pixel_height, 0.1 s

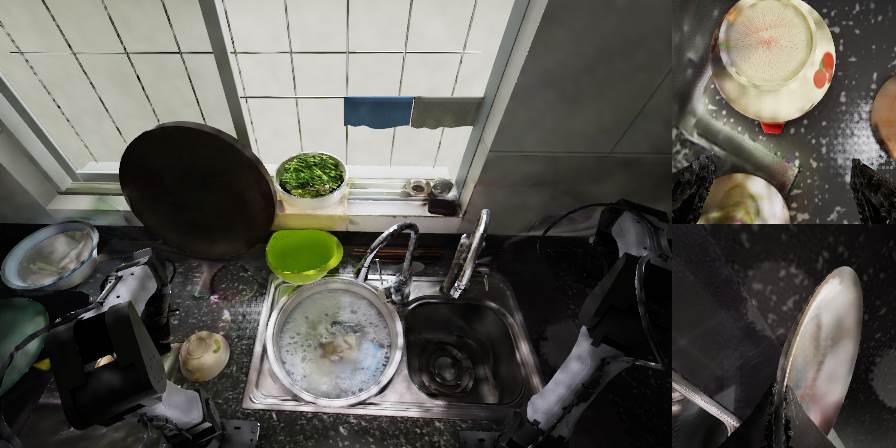R 602 707 392, 23 95 -18, 82 -29 -48, 6. L -451 746 308, -39 90 -18, -41 0 91, 93. Camera 832, -1 74 67, 100 2 0

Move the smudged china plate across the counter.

R593296119502504499494 L152341084501496496501
